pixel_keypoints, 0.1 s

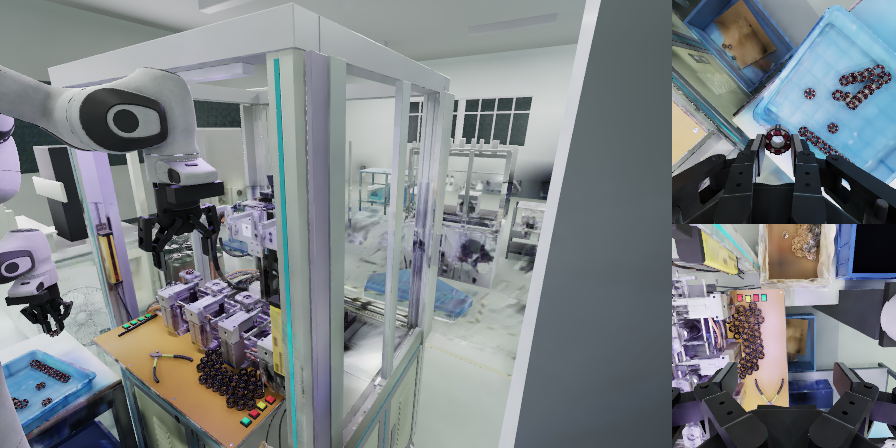R -293 68 619, -2 96 29, -58 23 -78, 85. L -909 332 1022, 0 96 30, -97 7 -24, 24. Camera 897, 0 -96 -29

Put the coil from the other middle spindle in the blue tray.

L201633541208680541215678536
